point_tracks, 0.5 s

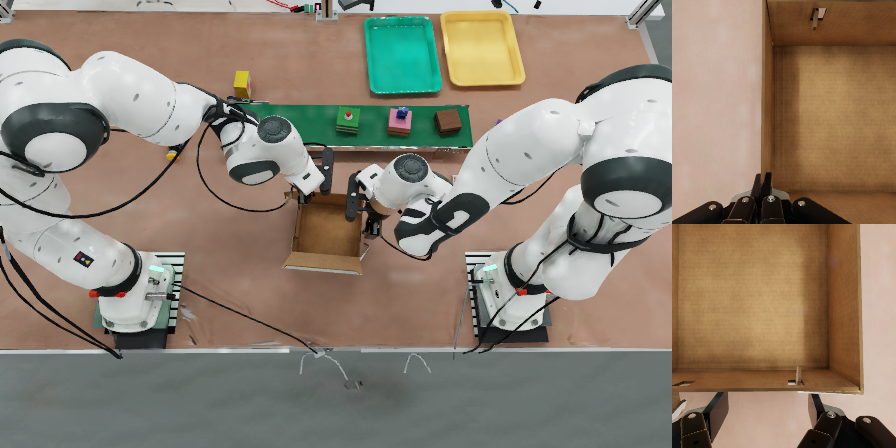R 88 -8 1120, -21 30 93, 9 -94 33, 70. L -74 -91 1137, 17 31 94, -7 95 -30, 4. Camera 1124, 1 -33 -95
0: (379.1, 206.8, 1.009)
1: (365.3, 235.9, 1.106)
2: (367.3, 206.7, 1.135)
10: (300.4, 175.6, 1.025)
11: (310.4, 196.7, 1.134)
12: (311.1, 189.2, 1.141)

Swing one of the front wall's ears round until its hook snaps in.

0: (389.2, 205.4, 0.950)
1: (371.1, 235.6, 1.046)
2: (379.0, 206.3, 1.078)
10: (300.2, 176.7, 1.027)
11: (310.1, 197.1, 1.136)
12: (310.7, 190.8, 1.142)
